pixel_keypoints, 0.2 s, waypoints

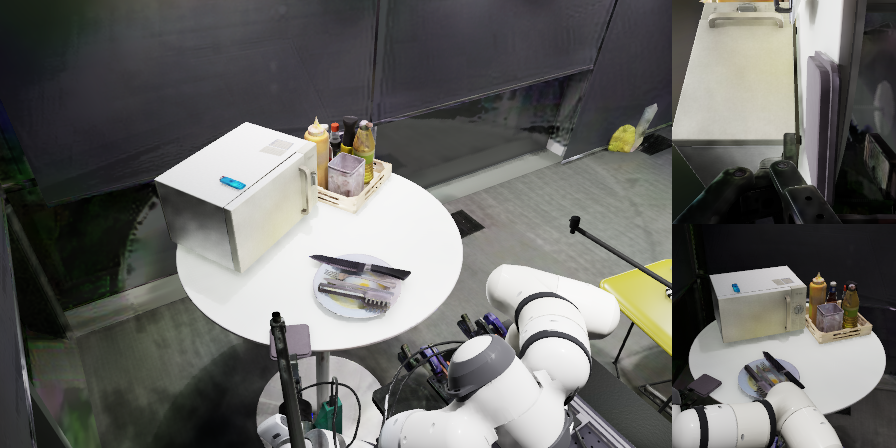R -104 344 1205, -10 -63 77, 0 78 63, 46. Camera 1031, 0 -78 -63

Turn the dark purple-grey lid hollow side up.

R458766509454690510456712506
